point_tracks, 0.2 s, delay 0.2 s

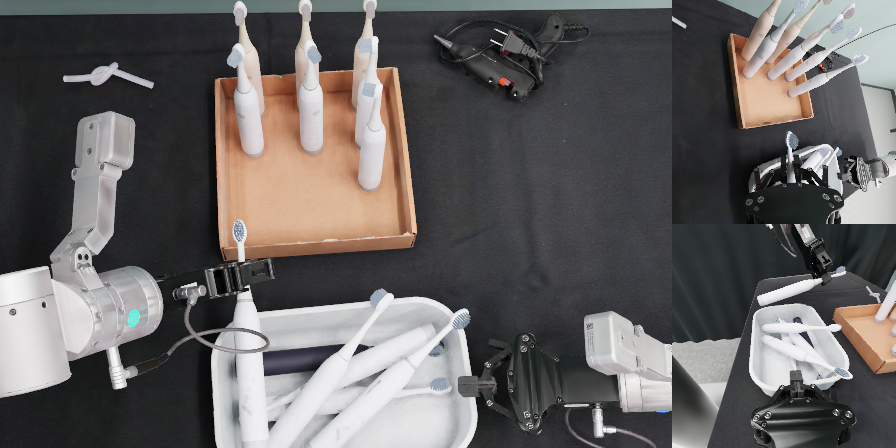R 125 151 911, -96 9 28, 3 -92 38, 0. L -86 43 887, 52 -13 84, 83 -15 -54, 10. Camera 978, 0 -37 -93
0: (603.2, 380.8, 0.877)
1: (470.5, 397.2, 0.907)
2: (469.9, 376.0, 0.915)
10: (151.0, 297.8, 0.786)
11: (254.4, 269.8, 0.878)
12: (228.9, 273.8, 0.895)

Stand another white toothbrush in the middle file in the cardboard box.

0: (603.1, 381.0, 0.877)
1: (470.3, 397.4, 0.907)
2: (469.8, 376.2, 0.915)
10: (168.9, 275.2, 0.755)
11: (271.6, 216.9, 0.839)
12: (253.5, 215.3, 0.850)
